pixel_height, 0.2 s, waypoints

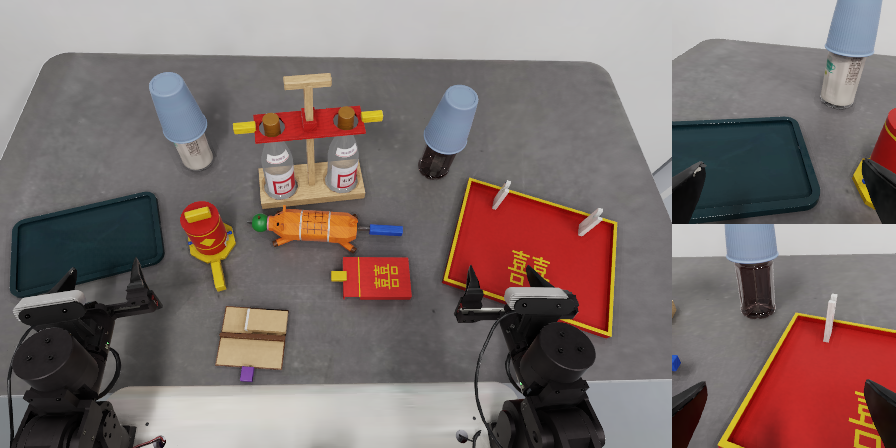R 283 630 243, -2 30 95, 100 2 1, 92. L -335 625 236, -14 25 96, 99 -6 16, 92. Camera 747, 3 89 46, 100 -3 0

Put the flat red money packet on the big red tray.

R497273114498494498500
